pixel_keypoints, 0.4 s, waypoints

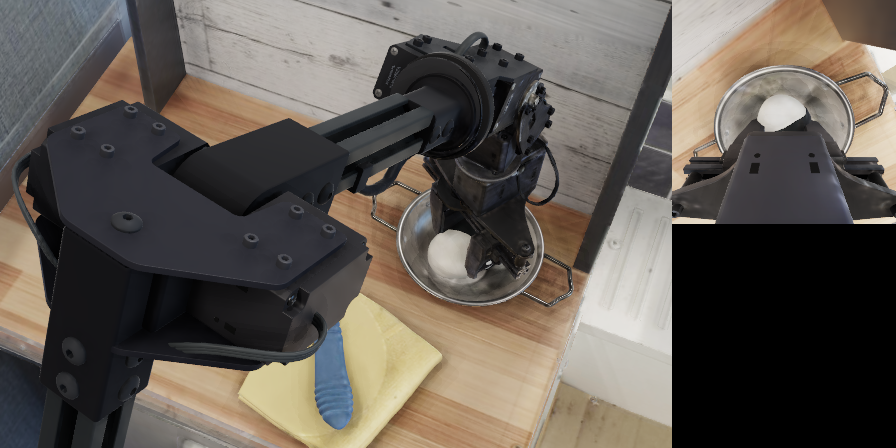R 87 10 675, 0 53 85, 53 72 -45, 29. Camera 605, 0 -54 -84

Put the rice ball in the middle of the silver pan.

R658365502625511493643544513
